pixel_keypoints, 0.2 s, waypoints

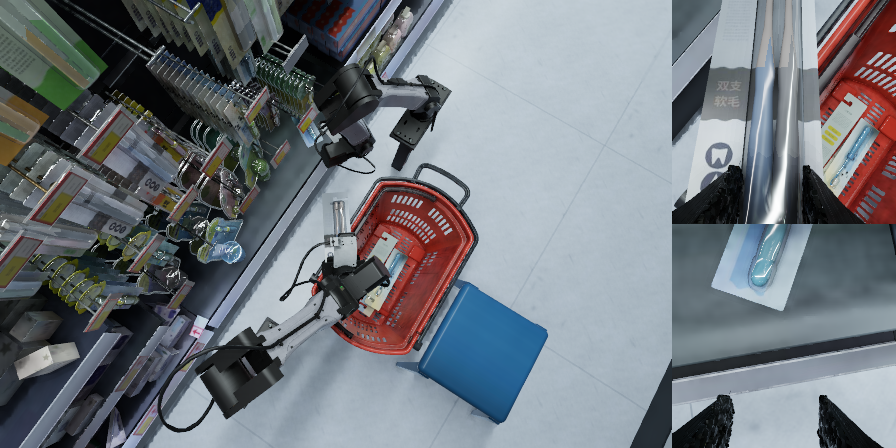R 0 -255 1312, -33 -21 92, 70 -71 9, 44. L 17 88 1022, -3 -35 94, 100 -6 1, 32. Camera 1488, 0 -19 -98

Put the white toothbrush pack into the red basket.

R503386518480382509499364509 L523598490533564490515558491
